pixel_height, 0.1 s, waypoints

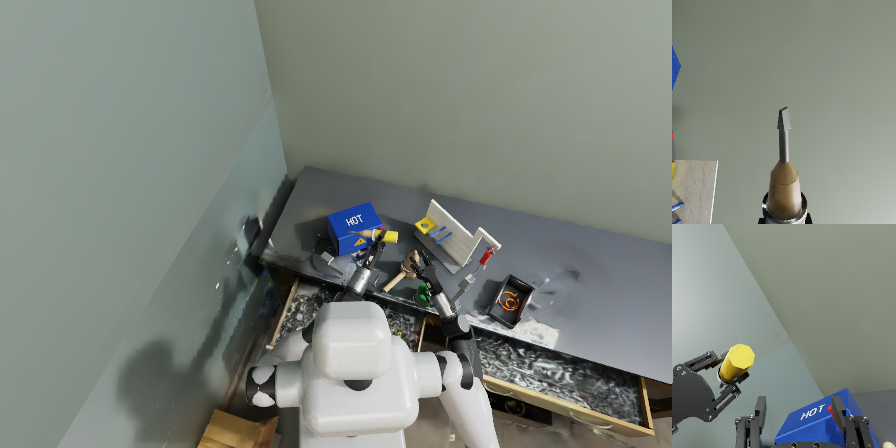R 261 1078 583, -46 -36 82, 64 51 58, 62. L 139 1003 621, 49 -9 87, -12 -99 -4, 35. Camera 1340, -2 83 56, 100 2 0

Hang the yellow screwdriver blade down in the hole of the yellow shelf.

R410254280505494522501 L384237337501501500465
